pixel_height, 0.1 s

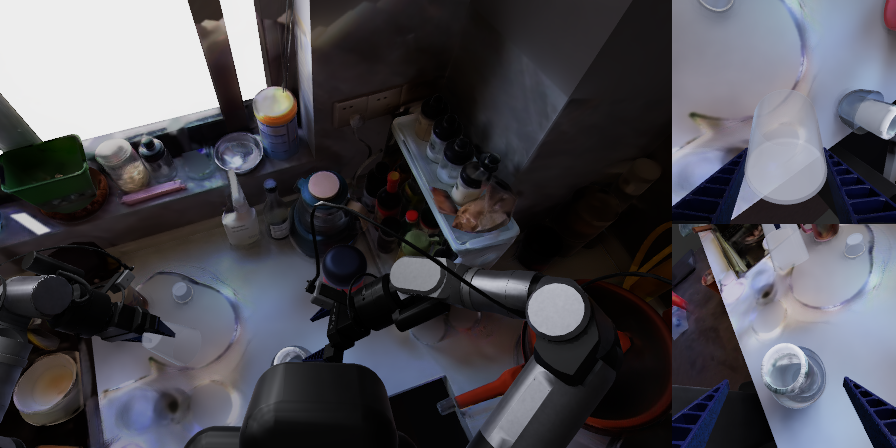R -36 955 238, -76 63 -17, 12 39 91, 102. L -364 1005 253, 51 86 1, 86 -51 5, 69. Camera 1169, 2 88 47, 100 -2 0

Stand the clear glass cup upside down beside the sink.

R310350189519495495501 L139340143502500527497
